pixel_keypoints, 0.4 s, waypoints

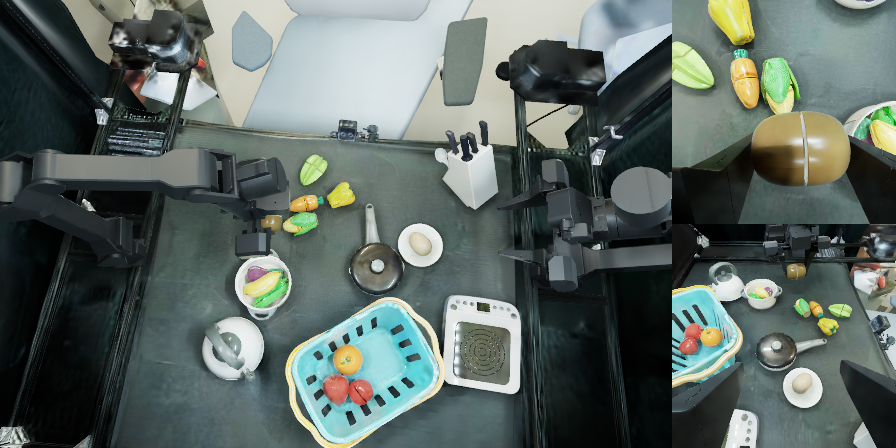R 265 9 657, -81 11 58, 9 -95 30, 69. L -133 -13 848, 31 24 92, 4 96 -27, 54. Camera 928, 0 -31 -95

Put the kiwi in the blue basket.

R758496500670548501668470499 L440546408473599407487547398
